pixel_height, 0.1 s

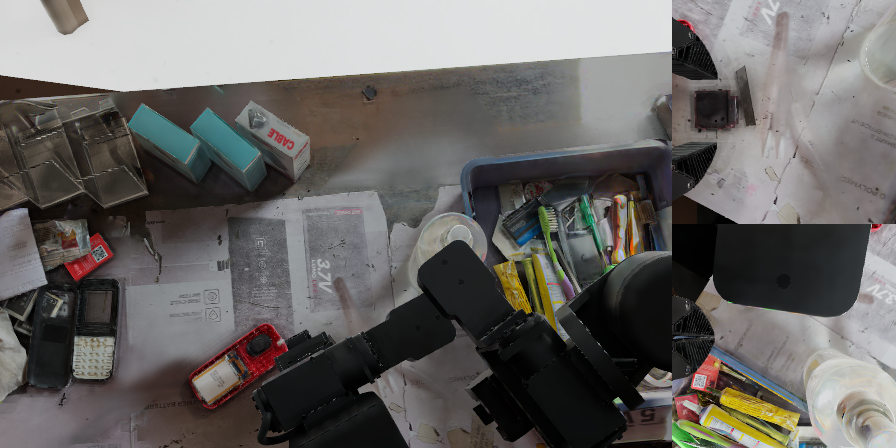R 156 805 2, 0 100 0, 79 0 61, 0. L -15 887 5, 0 100 0, 48 0 -88, 57. Camera 916, 0 98 20, 100 0 0

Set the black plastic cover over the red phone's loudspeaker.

R493386111500500500500 L323382028500500500501
